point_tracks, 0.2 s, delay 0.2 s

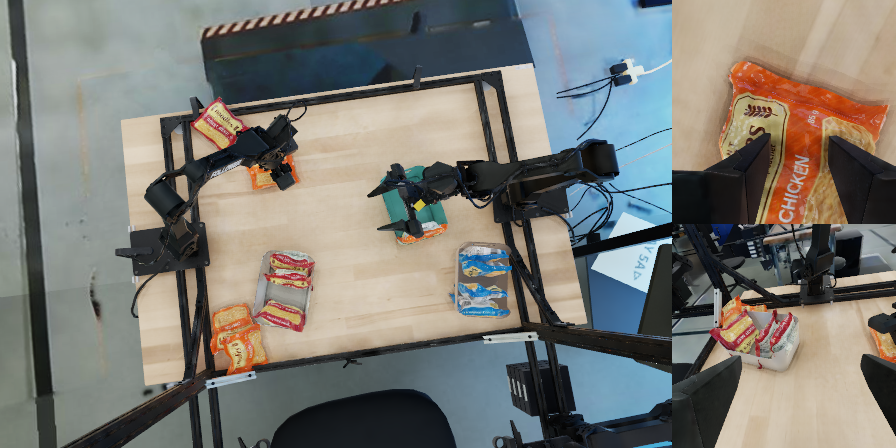R 98 -29 1214, -88 34 32, -24 -92 32, 79. L -160 -169 1457, 17 5 98, 51 85 -13, 35. Camera 1448, 0 -15 -99
0: (425.9, 193.2, 1.175)
1: (383.4, 231.2, 1.198)
2: (372.2, 192.8, 1.229)
10: (266.4, 156.4, 1.339)
11: (284.1, 172.2, 1.454)
12: (274.3, 155.7, 1.461)

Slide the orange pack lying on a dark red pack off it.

0: (425.9, 193.2, 1.175)
1: (383.4, 231.4, 1.198)
2: (372.2, 192.6, 1.230)
10: (275.3, 156.6, 1.343)
11: (292.6, 172.2, 1.458)
12: (282.8, 155.9, 1.465)
